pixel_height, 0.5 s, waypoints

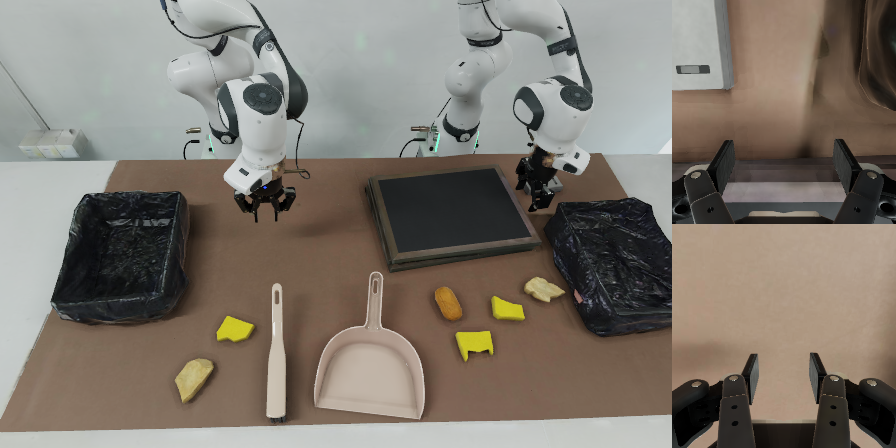R -171 752 588, -12 99 -1, -98 -12 -14, 44. L 542 844 722, 7 100 1, 14 0 -99, 80. Camera 889, 0 80 60, 100 0 0

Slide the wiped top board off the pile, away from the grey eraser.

R266216137500500500499 L521200045500500503499
